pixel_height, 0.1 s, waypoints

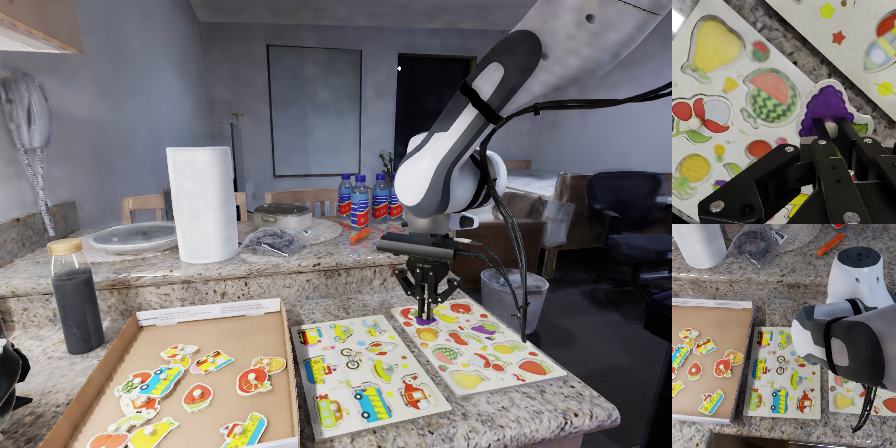R 179 332 593, 2 100 -1, -83 2 55, 12. Camera 413, 0 25 97, 100 0 0

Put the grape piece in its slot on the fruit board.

R458306081503560499488
